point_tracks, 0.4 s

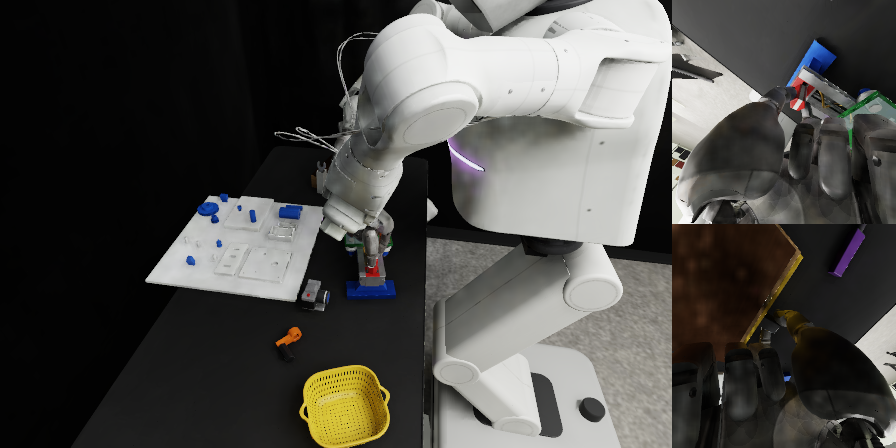R 54 -157 1358, -1 61 79, 50 -68 53, 15, tips -43 -83 195, -41 -105 195, -24 -78 97, -5 -82 91, 16 -87 80. L 84 86 916, -10 87 49, 28 -45 85, 18, tips -43 81 194, -43 108 195, -25 77 99, -5 79 94, 14 83 84. Camera 733, 0 -79 -61
0: (353.6, 150.0, 1.263)
1: (349.7, 180.4, 1.348)
2: (354.7, 173.9, 1.367)
3: (-0.043, -0.083, 0.195)
4: (-0.041, -0.105, 0.195)
5: (-0.024, -0.078, 0.097)
6: (-0.005, -0.082, 0.091)
7: (0.016, -0.087, 0.080)
10: (380.9, 215.4, 0.858)
11: (374.5, 257.5, 0.932)
12: (371.1, 266.2, 0.900)
13: (-0.043, 0.081, 0.194)
14: (-0.043, 0.108, 0.195)
15: (-0.025, 0.077, 0.099)
16: (-0.005, 0.079, 0.094)
17: (0.014, 0.083, 0.084)

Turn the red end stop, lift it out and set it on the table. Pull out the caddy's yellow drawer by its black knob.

0: (353.6, 150.0, 1.263)
1: (350.8, 178.9, 1.353)
2: (353.6, 175.2, 1.363)
10: (381.4, 214.9, 0.856)
11: (373.7, 258.7, 0.925)
12: (370.7, 263.0, 0.908)
